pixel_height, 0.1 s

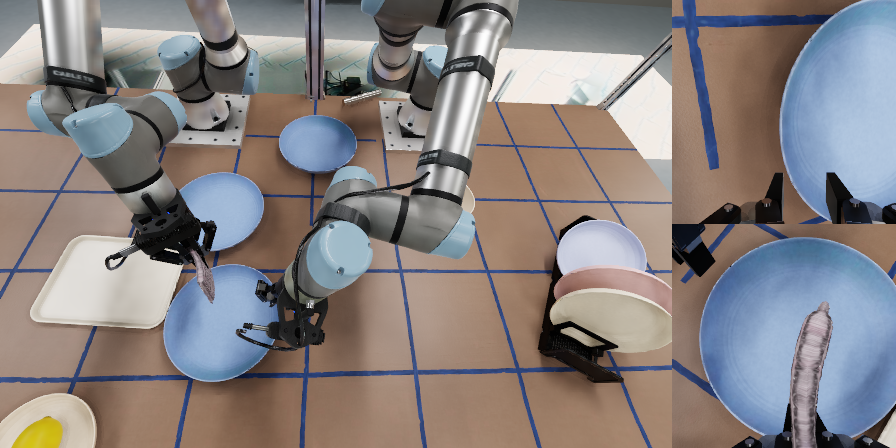R -248 574 221, 21 93 -32, -83 0 -56, 6. L -81 609 152, -35 93 3, -93 -36 8, 31. Camera 707, 5 87 50, 100 -6 0

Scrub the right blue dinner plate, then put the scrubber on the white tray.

R198238115502478502494 L281302099500500500501
